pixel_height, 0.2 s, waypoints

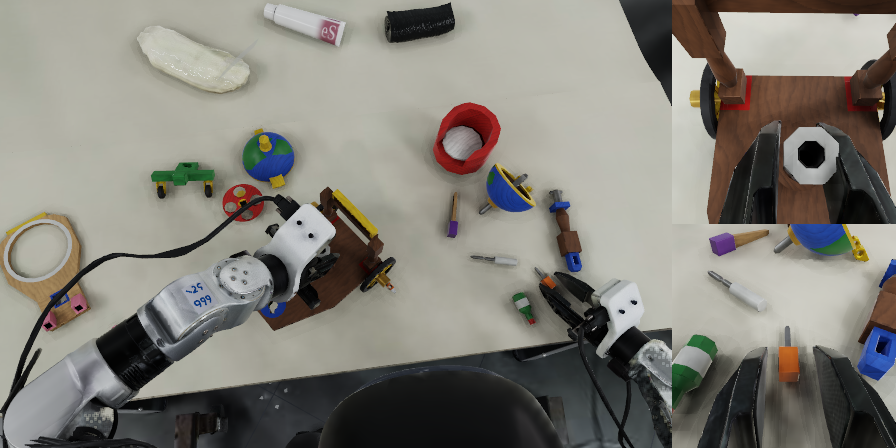R 308 673 178, -52 35 78, 83 0 56, 25. L -9 598 204, 58 64 50, 66 0 -75, 20. Camera 686, 0 93 37, 100 0 0

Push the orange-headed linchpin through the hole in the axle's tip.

R551284008499501500499 L329251087500500500480
